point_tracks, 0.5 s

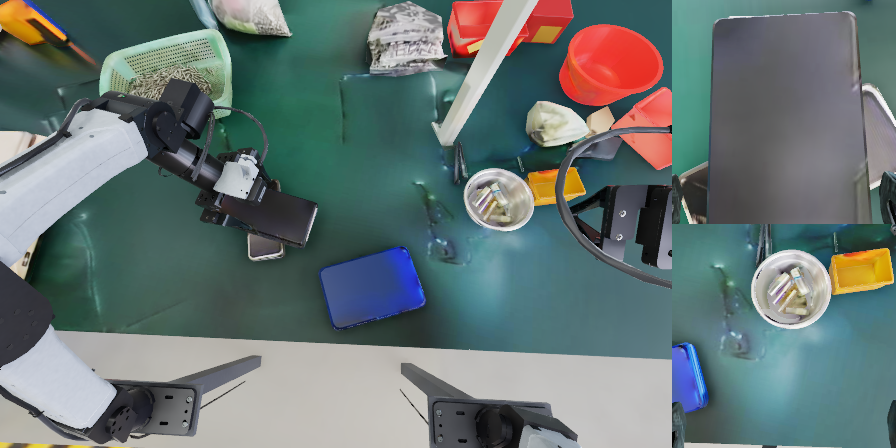R 309 -10 324, 1 -16 99, 100 0 -2, 98. L -154 -43 578, 56 39 73, -31 92 -26, 98. Camera 619, -2 -32 -95
0: (789.0, 238.0, 0.205)
1: (569.0, 215.0, 0.325)
2: (681.3, 214.6, 0.323)
10: (199.0, 168.0, 0.490)
11: (242.9, 229.8, 0.563)
12: (266.3, 174.1, 0.593)

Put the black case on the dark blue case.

0: (789.0, 237.9, 0.205)
1: (569.0, 215.0, 0.325)
2: (681.3, 214.6, 0.323)
10: (204.5, 173.7, 0.509)
11: (243.8, 234.5, 0.579)
12: (267.3, 181.3, 0.615)
